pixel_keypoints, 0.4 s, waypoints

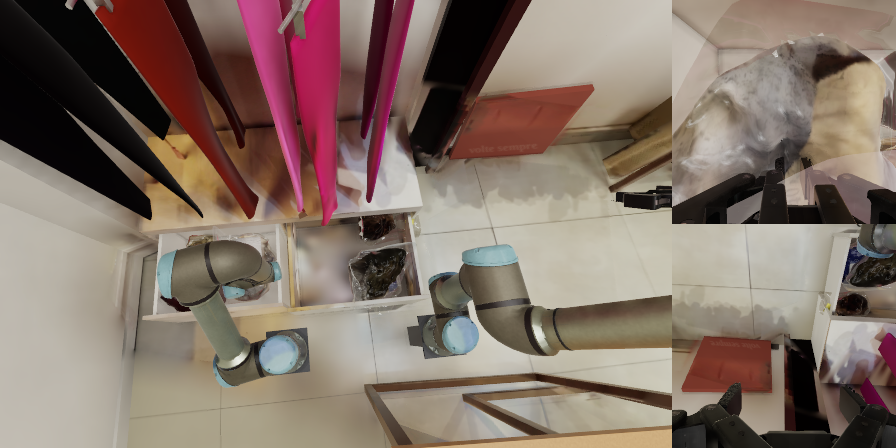R 660 -67 721, -4 -17 98, -99 14 -2, 88. L -415 214 1524, 0 32 95, -100 8 -3, 17. Camera 1764, 0 -32 -95

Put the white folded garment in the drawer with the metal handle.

L406569525411576523415575523
